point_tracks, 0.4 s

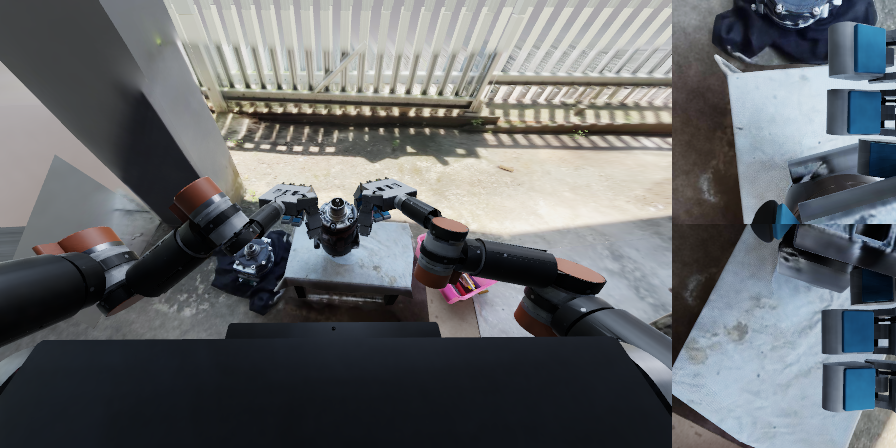R 89 5 698, -3 84 54, -21 53 -82, 24, tips -99 -57 141, -105 -121 140, -60 -105 116, -35 -121 112. L -80 15 689, 3 83 55, -32 -52 80, 24, tips -100 60 139, -106 127 140, -59 107 116, -31 117 105. Base. Camera 964, 0 -61 -79
0: (369.5, 189.5, 0.632)
1: (366.0, 222.0, 0.716)
2: (364.5, 229.6, 0.680)
3: (-0.099, -0.057, 0.141)
4: (-0.105, -0.121, 0.140)
5: (-0.060, -0.105, 0.116)
6: (-0.035, -0.121, 0.112)
10: (305.3, 193.0, 0.623)
11: (307.8, 225.3, 0.707)
12: (311.1, 233.1, 0.671)
13: (-0.100, 0.060, 0.139)
14: (-0.106, 0.127, 0.140)
15: (-0.059, 0.107, 0.116)
16: (-0.031, 0.117, 0.105)
base: (0.000, 0.000, 0.000)

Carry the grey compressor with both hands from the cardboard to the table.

0: (369.2, 191.1, 0.637)
1: (365.7, 223.4, 0.719)
2: (364.3, 230.6, 0.686)
3: (-0.099, -0.056, 0.142)
4: (-0.105, -0.120, 0.140)
5: (-0.060, -0.106, 0.116)
6: (-0.035, -0.121, 0.111)
10: (305.4, 194.4, 0.627)
11: (308.1, 226.5, 0.710)
12: (311.2, 234.0, 0.677)
14: (-0.106, 0.126, 0.140)
16: (-0.031, 0.117, 0.106)
